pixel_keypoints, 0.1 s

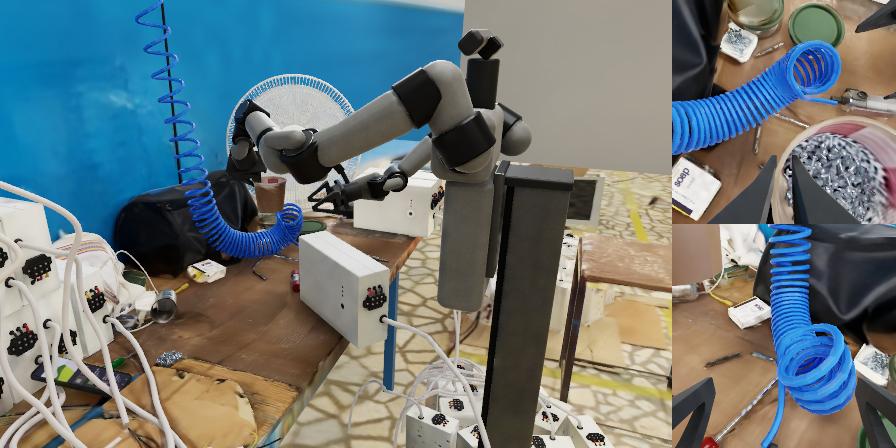R -63 -60 1534, -95 30 -8, -18 -33 93, 90. L -206 -107 1408, 17 54 82, 98 -5 -17, 9. Camera 633, 0 -94 -34

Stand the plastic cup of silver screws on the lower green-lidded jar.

R511428480478458465465441469 L412392512431435511424436511
